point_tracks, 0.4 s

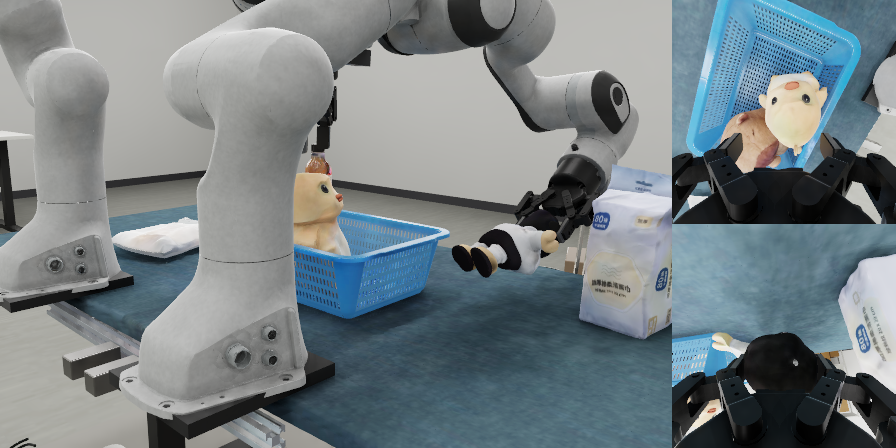R 335 15 1039, -60 66 -45, 63 5 -78, 70. L -39 -125 1027, -4 98 21, -37 18 -91, 84. Camera 342, 0 -98 -21
0: (571.6, 186.6, 1.093)
1: (516.4, 231.6, 1.074)
2: (565.0, 234.8, 1.004)
10: (314.5, 70.9, 1.002)
11: (298.5, 149.3, 0.980)
12: (324.6, 144.7, 1.075)

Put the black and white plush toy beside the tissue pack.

0: (579.3, 209.9, 1.107)
1: (535.2, 253.3, 1.067)
2: (563.3, 257.2, 1.031)
10: (318.7, 77.3, 0.990)
11: (303.2, 156.7, 0.967)
12: (328.6, 151.8, 1.062)
